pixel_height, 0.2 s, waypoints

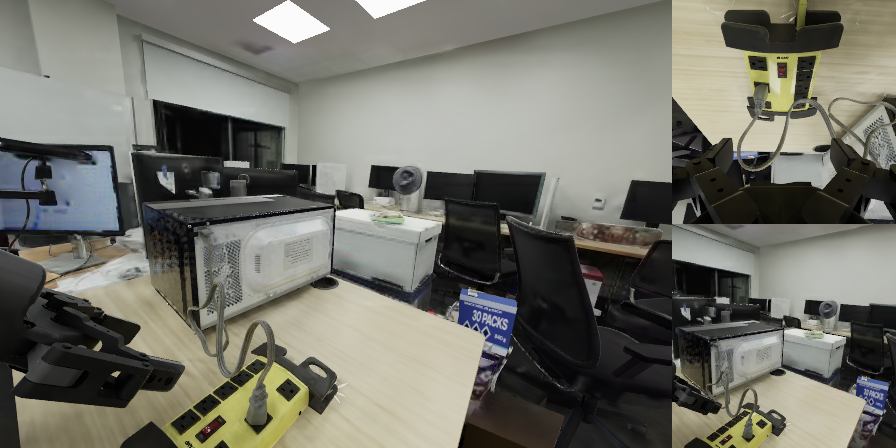R -170 184 205, 39 71 59, -84 0 55, 85. Camera 376, 1 22 97, 100 -6 0

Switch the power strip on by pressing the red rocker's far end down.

R147352193500500500501
